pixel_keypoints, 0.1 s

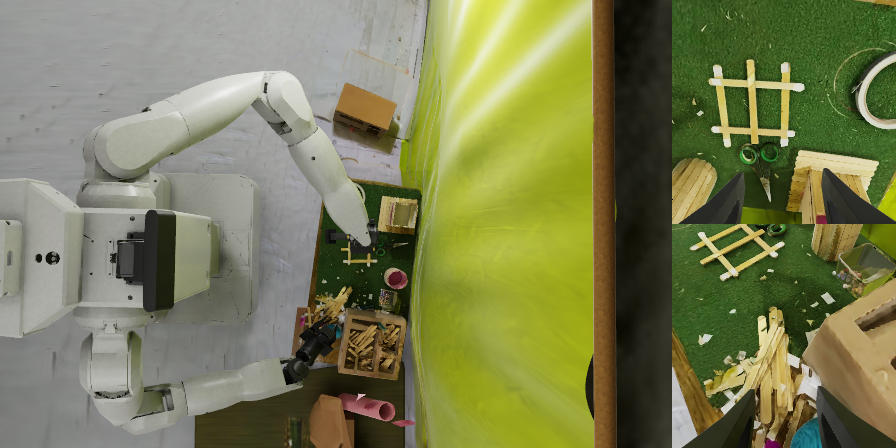R -18 309 1909, 49 -59 65, 77 64 0, 37. L 71 39 1859, -3 4 100, -2 -100 4, 48. Base. Camera 1999, 1 -2 -100

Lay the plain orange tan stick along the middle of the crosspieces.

R475688500486637500502657500 L526515498523498498523535498 B500500500
